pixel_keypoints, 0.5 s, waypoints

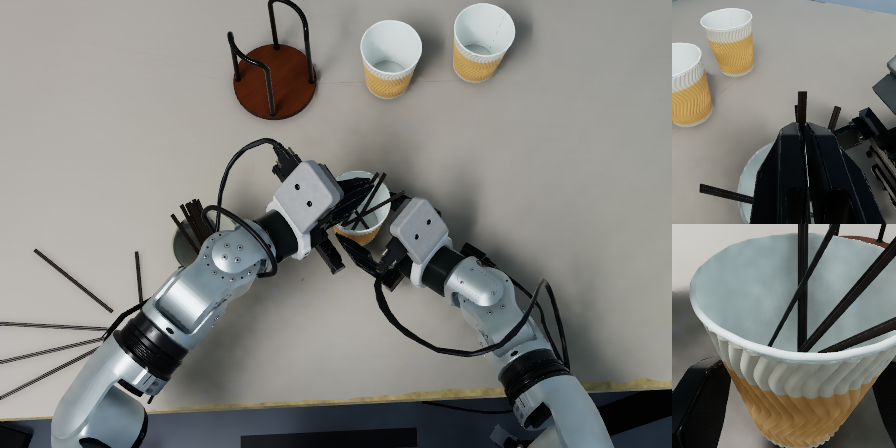R 29 -7 953, -75 -49 44, 63 -74 25, 62. L 29 -38 879, 78 -44 44, 58 78 -23, 3. Camera 939, 0 -32 -95

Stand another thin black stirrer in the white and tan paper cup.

R611572500504529500547454499 L439528500538462500528441499
